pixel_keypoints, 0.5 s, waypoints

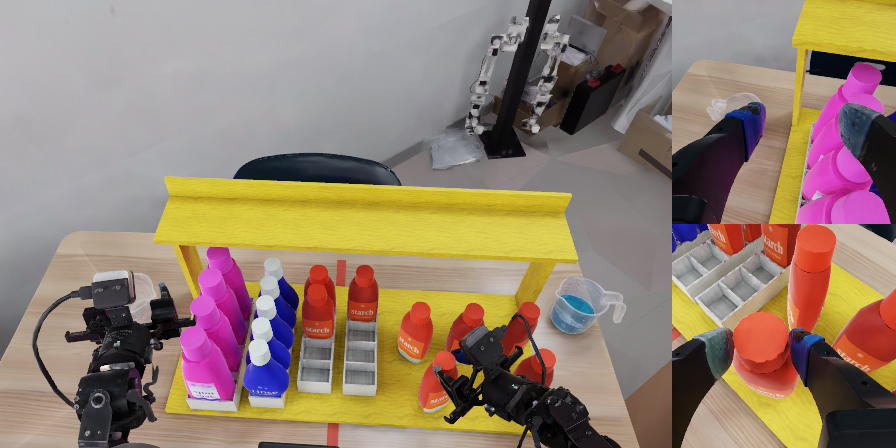R 175 221 817, -55 -15 82, 76 -50 42, 34. L -281 96 748, -13 -51 85, 99 -11 9, 47. Camera 940, 0 -65 -76

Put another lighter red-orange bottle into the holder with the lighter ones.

R640737442580684465591674446 L292685500334594500284602500
